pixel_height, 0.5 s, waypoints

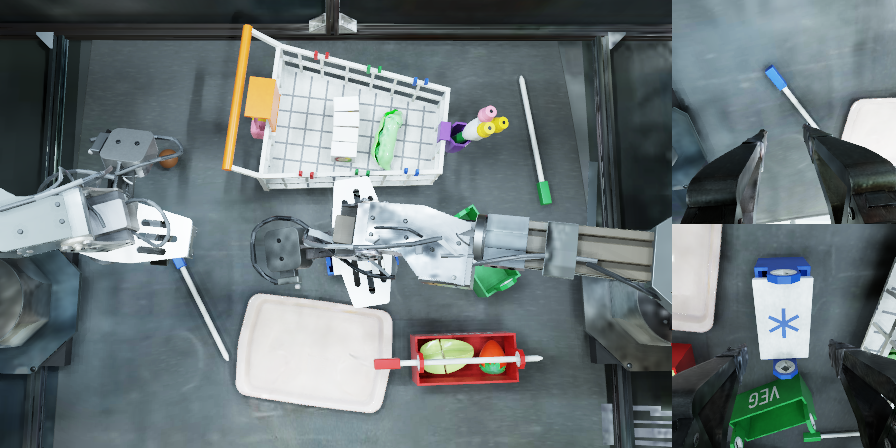R 42 749 69, -1 100 0, -14 0 99, 61. L -228 710 67, 0 100 0, 100 0 -9, 27. Camera 862, 1 99 14, 100 -1 0

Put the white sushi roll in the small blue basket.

R366251074499500496501 L150248152500500500501
